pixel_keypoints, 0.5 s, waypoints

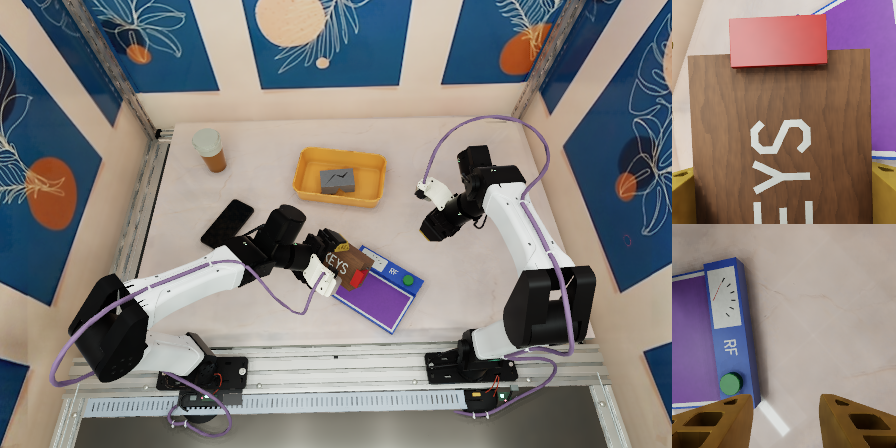R 220 7 922, -38 33 86, 67 -54 51, 33. L 0 85 897, 78 17 61, -42 86 30, 76. Camera 961, -2 -51 -86

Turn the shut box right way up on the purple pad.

R632483503604531503608523486 L499541489509610465528565534
